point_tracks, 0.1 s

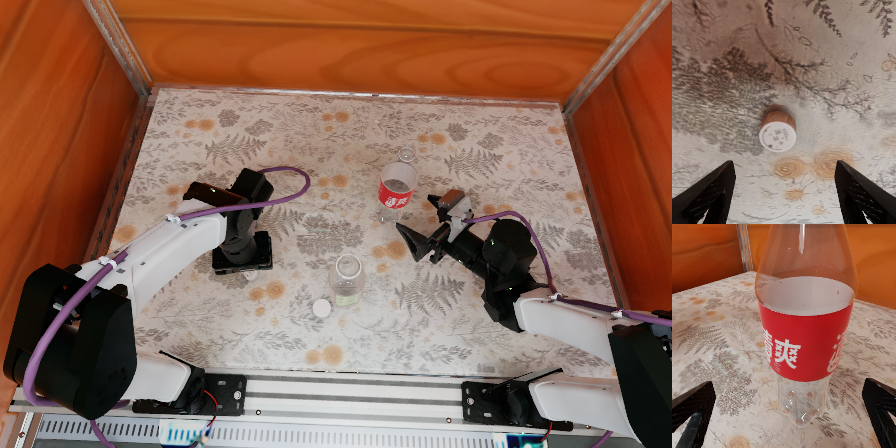R 158 -20 728, -67 -56 48, 73 -60 33, 91. L -175 84 756, -3 44 90, 99 -10 9, 59. Camera 779, 2 -43 -90
0: (469.3, 250.3, 0.670)
1: (397.9, 230.8, 0.709)
2: (435.5, 197.4, 0.746)
10: (237.2, 242.6, 0.648)
11: (269.0, 263.5, 0.759)
12: (229.7, 268.0, 0.752)

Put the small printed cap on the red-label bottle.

0: (456.4, 234.0, 0.678)
1: (387.8, 211.2, 0.716)
2: (427.8, 180.3, 0.749)
10: (236.6, 247.4, 0.667)
11: (267.8, 267.1, 0.778)
12: (229.7, 272.2, 0.771)
